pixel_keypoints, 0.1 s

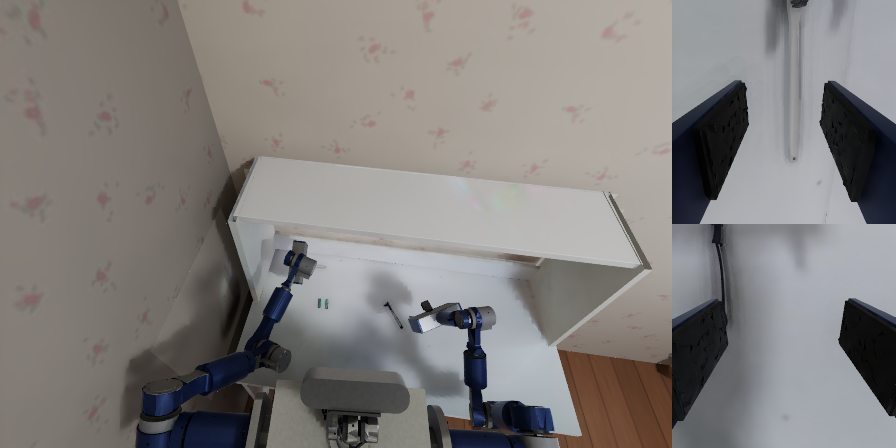R 306 334 1213, -13 24 96, 93 -30 20, 61. L -135 170 1373, 5 20 98, 13 -97 19, 39. Camera 1240, 1 -63 -78

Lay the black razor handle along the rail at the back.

R582622528563637519580625520 L460565470466555474463582472
